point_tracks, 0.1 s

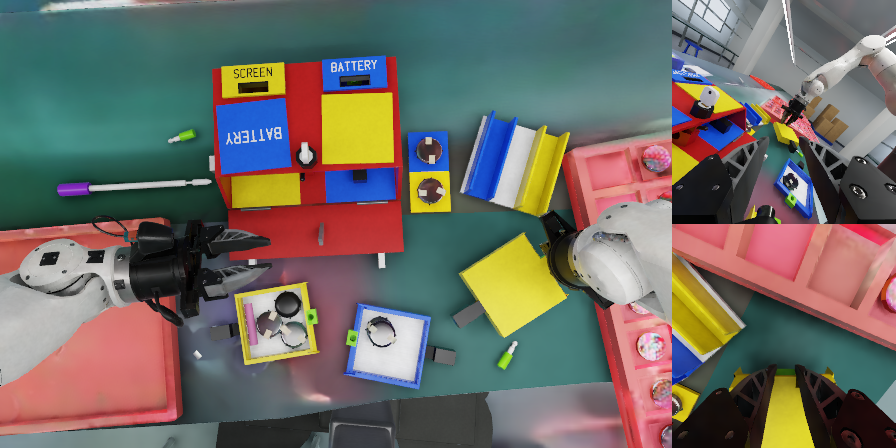R 326 59 789, 6 10 99, 54 84 -11, 24. L -100 43 685, 99 -13 3, 11 74 -67, 38. Camera 868, -5 -9 -99
0: (582.5, 260.4, 0.670)
1: (541.3, 250.3, 0.792)
2: (558.0, 274.6, 0.787)
10: (169.8, 268.3, 0.682)
11: (260.8, 274.0, 0.666)
12: (260.1, 239.8, 0.704)

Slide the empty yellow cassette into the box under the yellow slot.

0: (582.7, 260.4, 0.670)
1: (544.3, 254.4, 0.791)
2: (555.2, 270.3, 0.788)
10: (185.9, 289.5, 0.680)
11: (273.6, 285.0, 0.648)
12: (276.0, 259.9, 0.700)
